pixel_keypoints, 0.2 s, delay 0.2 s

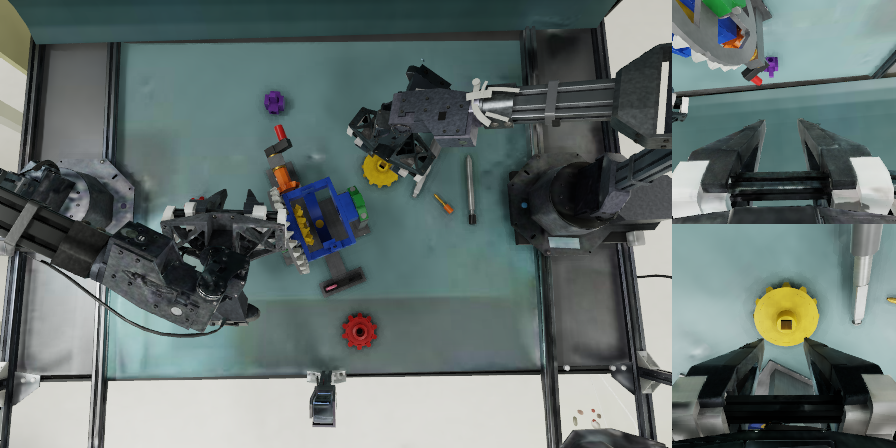R 92 -123 753, -1 14 99, 81 58 -7, 39. L -143 -39 576, -4 -57 82, -100 -2 -7, 30. Camera 797, 2 -16 -99

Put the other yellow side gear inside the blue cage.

R558369500535389500562417500 L370485439383433473413421454
